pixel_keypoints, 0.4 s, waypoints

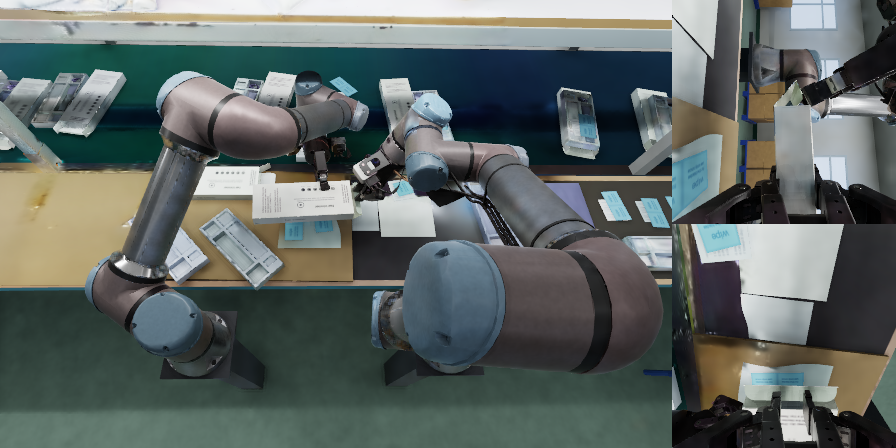R 61 -81 943, -44 47 76, 11 87 -48, 24. L -31 -92 975, 18 86 -48, 2 -49 -87, 30. Camera 930, 2 -49 -87

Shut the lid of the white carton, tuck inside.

R569432563532450537535477531 L482399500488447514489452486
